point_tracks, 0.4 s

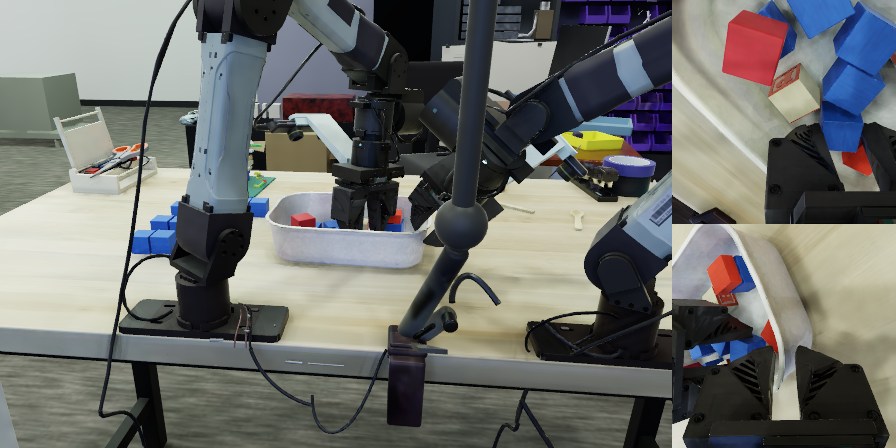R 132 13 786, -25 44 86, 61 76 -21, 17. L 42 19 837, -8 96 28, 70 -14 70, 30. Camera 349, 0 -93 -36
0: (460.4, 193.2, 0.683)
1: (416.2, 223.1, 0.790)
2: (431.9, 241.8, 0.782)
10: (369.8, 161.6, 0.803)
11: (372.7, 233.5, 0.854)
12: (351.5, 238.5, 0.819)

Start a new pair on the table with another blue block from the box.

0: (460.5, 193.3, 0.683)
1: (416.3, 223.4, 0.790)
2: (431.7, 241.7, 0.782)
10: (365.4, 105.7, 0.775)
11: (368.8, 183.0, 0.825)
12: (351.8, 186.2, 0.800)
